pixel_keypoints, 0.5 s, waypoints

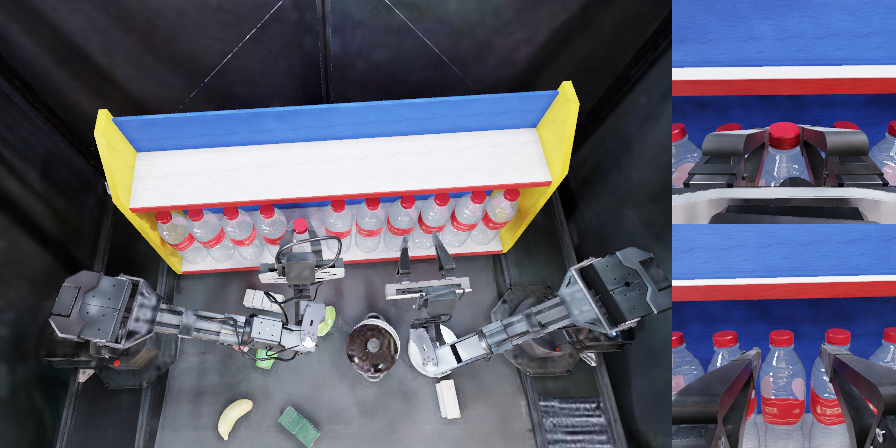R 158 29 807, -7 -98 21, 100 -7 2, 45. L -68 3 815, -7 -91 42, 100 -6 3, 23. Camera 1038, -1 -41 -91

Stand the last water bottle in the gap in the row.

R590619500564525500601521500 L465564519468476513458476514
